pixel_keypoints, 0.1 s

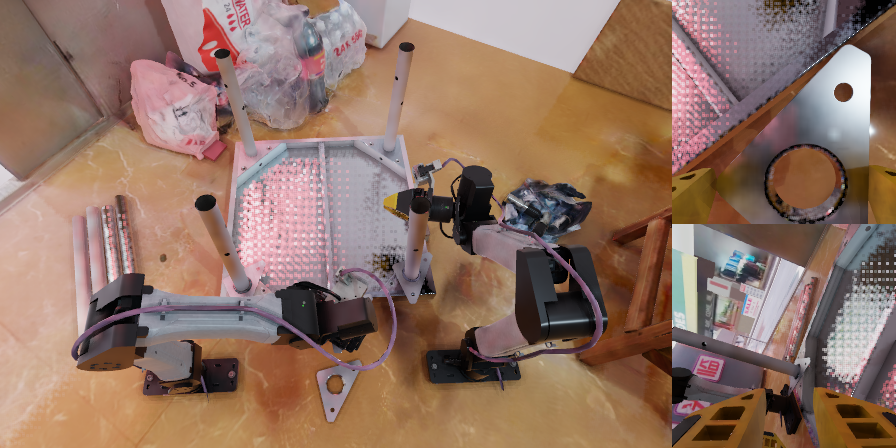R 117 -44 825, -98 -11 16, 14 15 98, 27. L 9 191 785, 25 10 96, 84 47 -27, 82. Camera 900, 0 -51 -86

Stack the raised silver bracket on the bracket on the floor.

R608479500553466496553473504 L483675499508671510483648492
